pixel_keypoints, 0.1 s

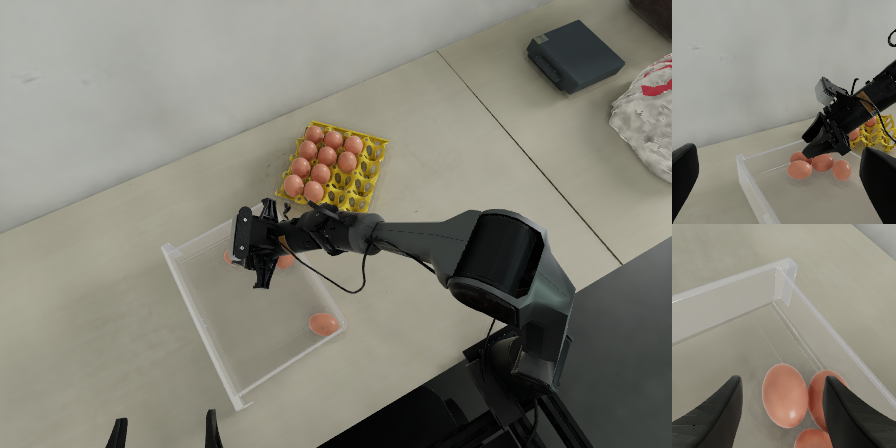R -180 46 690, -77 18 61, 3 -95 31, 48. L -210 250 449, -8 -91 40, 99 -3 12, 99. Camera 755, -1 -39 -92

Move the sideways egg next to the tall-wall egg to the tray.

R448524506404561508407513504 L320913500381793500281808500
